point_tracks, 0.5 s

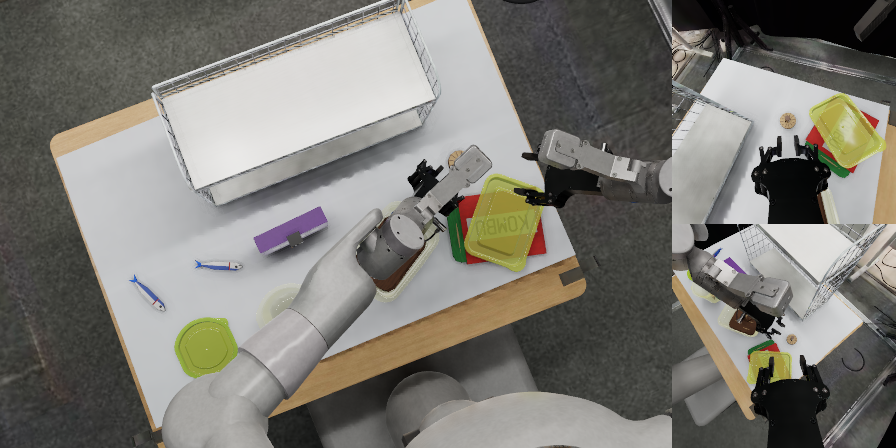R 291 -74 1194, -63 -9 77, 24 -97 8, 48. L 177 -74 1317, 40 -43 81, 72 69 1, 22. Camera 1378, 0 -8 -100
0: (601.2, 178.4, 1.102)
1: (525.0, 196.2, 1.191)
2: (534.9, 152.8, 1.197)
10: (420.3, 209.2, 1.220)
11: (452.5, 188.0, 1.317)
12: (434.0, 170.3, 1.317)

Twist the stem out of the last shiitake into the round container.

0: (602.2, 178.5, 1.103)
1: (526.2, 196.0, 1.192)
2: (536.0, 153.2, 1.198)
10: (431.1, 201.7, 1.227)
11: (462.9, 180.1, 1.323)
12: (442.9, 163.5, 1.324)
